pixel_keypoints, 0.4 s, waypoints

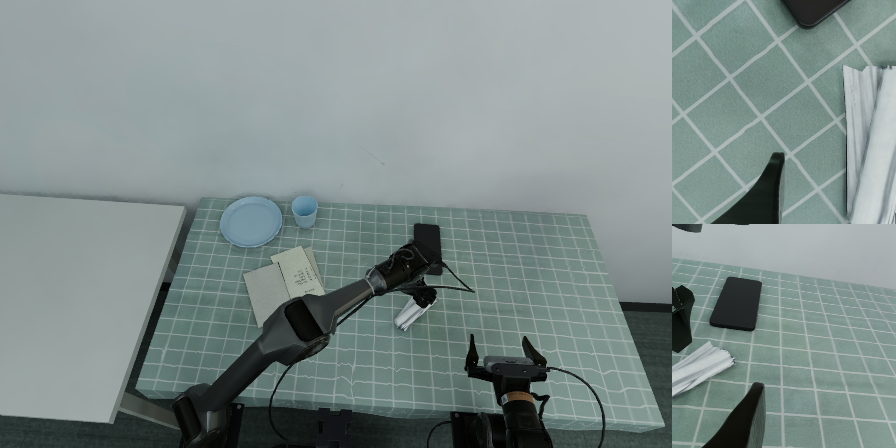R 346 251 810, 12 -61 78, 99 -1 -16, 100. L 186 166 970, 16 40 90, 74 56 -38, 80. Camera 964, 3 -56 -83

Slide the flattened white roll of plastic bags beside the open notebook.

L583592496595629497567594495
